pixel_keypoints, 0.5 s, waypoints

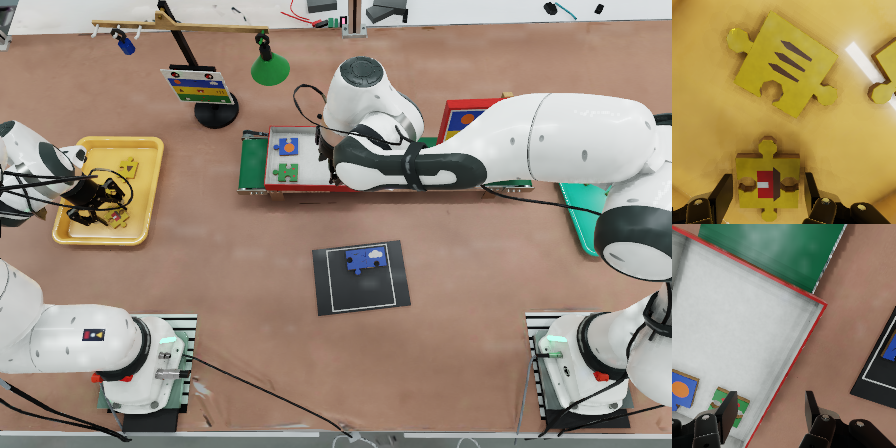R -19 -131 960, -16 32 93, 40 89 -23, 60. L -618 -25 1112, 18 45 87, 70 -68 21, 62. Camera 1042, -3 -32 -95

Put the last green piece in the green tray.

R455360523452376524452423515 L249453498291473497269499499
